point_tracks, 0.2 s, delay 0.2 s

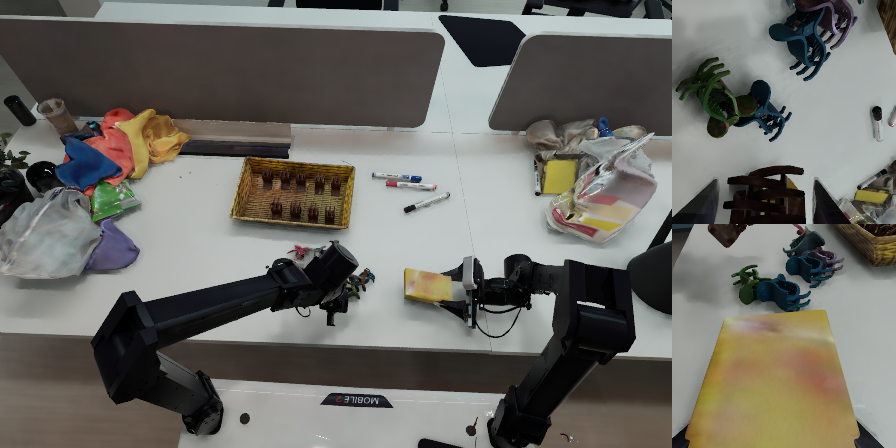R 233 148 920, -94 -1 33, 20 -80 56, 60. L 20 120 869, 32 3 95, 7 -100 1, 38. Camera 896, 1 -56 -83
0: (493.0, 291.3, 0.880)
1: (436.0, 304.0, 0.898)
2: (438.1, 272.9, 0.943)
10: (326.1, 285.5, 0.756)
11: (346.0, 265.8, 0.870)
12: (344.0, 292.5, 0.869)

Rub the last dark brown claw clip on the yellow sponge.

0: (493.0, 291.2, 0.880)
1: (436.5, 296.1, 0.909)
2: (437.6, 280.2, 0.932)
10: (362.2, 291.5, 0.744)
11: (383.5, 265.9, 0.849)
12: (366.7, 281.3, 0.866)
